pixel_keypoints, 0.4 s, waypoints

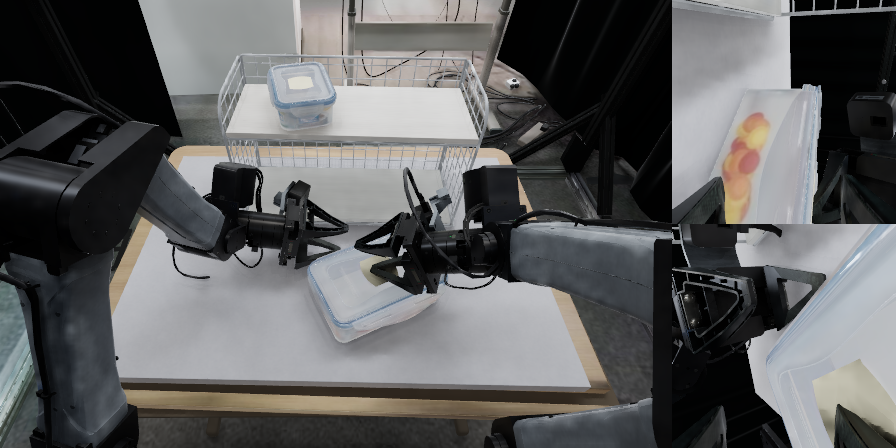R 53 47 577, -83 9 55, 44 70 56, 53. L 0 25 652, 98 12 17, 21 -64 -74, 58. Camera 565, 0 -66 -75

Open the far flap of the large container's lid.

R615563513527546524549599515 L425516499504506498493552501
